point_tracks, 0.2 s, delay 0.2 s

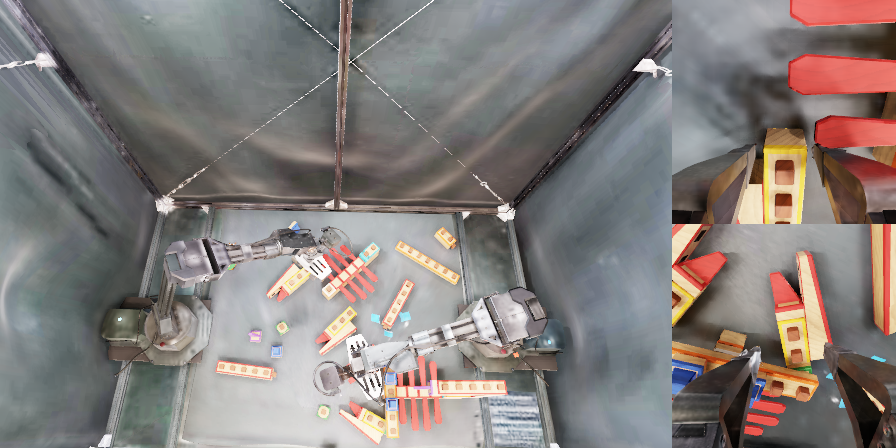R 72 389 1065, -1 43 90, -32 -86 41, 47. L -90 150 1273, -3 44 90, 70 65 -30, 46. Camera 1235, 2 -43 -90
0: (366.5, 364.1, 0.957)
1: (367.4, 381.9, 1.051)
2: (358.6, 356.8, 1.079)
10: (306.8, 257.0, 1.165)
11: (315.1, 277.8, 1.263)
12: (301.1, 263.6, 1.282)

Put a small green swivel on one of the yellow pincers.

0: (351.0, 358.6, 0.962)
1: (352.3, 378.8, 1.053)
2: (343.1, 354.1, 1.082)
10: (306.5, 250.8, 1.130)
11: (315.4, 272.7, 1.228)
12: (300.6, 257.9, 1.248)
